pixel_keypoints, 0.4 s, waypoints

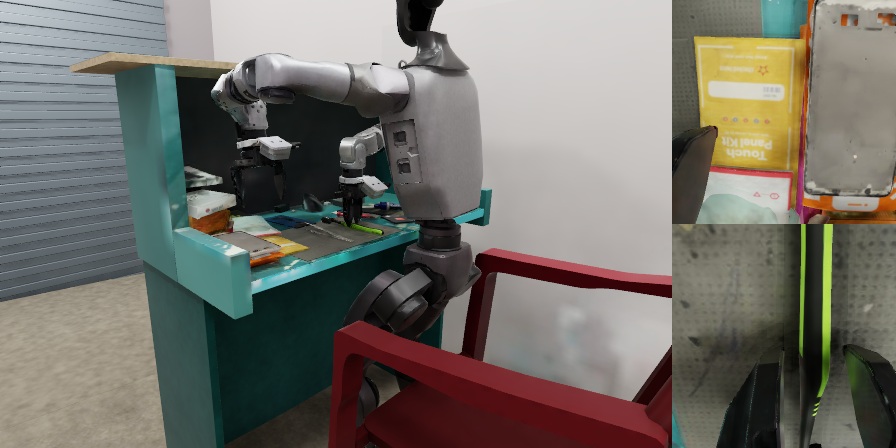R 41 -7 1032, 1 97 26, -68 19 -71, 25. L -143 -51 822, 12 99 12, -74 17 -65, 81. Camera 276, 0 -97 -25

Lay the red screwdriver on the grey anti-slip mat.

R514409502523479497510484492 L420370500404466498450457503
